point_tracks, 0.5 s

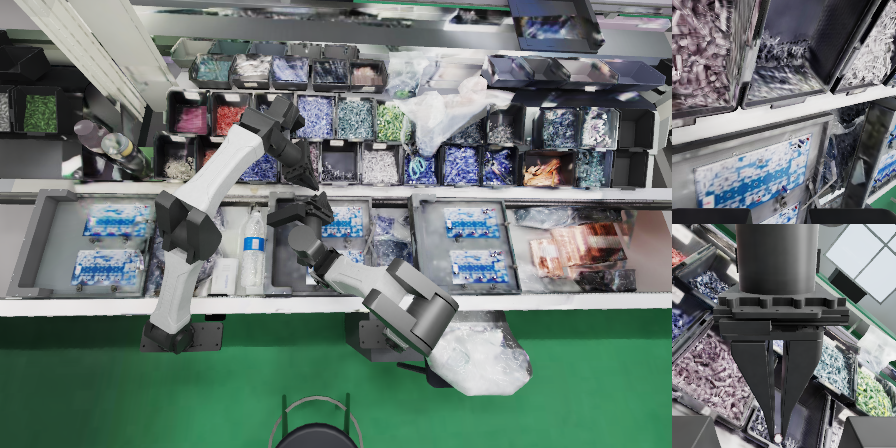R -41 -72 795, -3 -90 43, 83 -26 -49, 24. L -55 -97 793, 55 32 77, 83 -28 -48, 3. Camera 956, 6 -31 -95
0: (320.8, 238.7, 0.744)
1: (314.0, 199.6, 0.806)
2: (327.2, 194.6, 0.785)
10: (284.4, 166.4, 0.700)
11: (318.7, 186.2, 0.787)
12: (311.7, 189.1, 0.798)

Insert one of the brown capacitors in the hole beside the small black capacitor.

0: (318.6, 236.7, 0.739)
1: (311.1, 197.2, 0.799)
2: (324.5, 192.1, 0.779)
10: (284.4, 166.4, 0.700)
11: (318.2, 186.4, 0.788)
12: (312.2, 188.9, 0.797)
